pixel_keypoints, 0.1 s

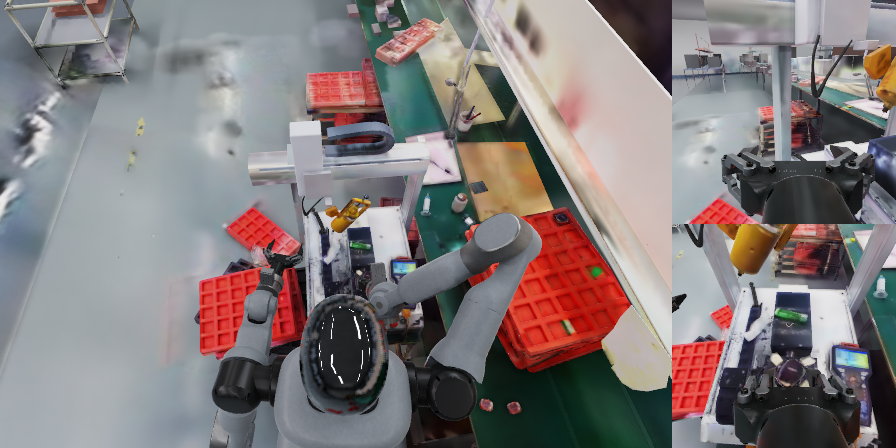R 108 180 1328, -8 -8 99, 99 -11 7, 44. L -173 62 1413, 20 -66 72, 98 17 -11, 102. Camera 1407, -1 -53 -85

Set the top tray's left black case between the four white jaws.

R538591507525579506537576505
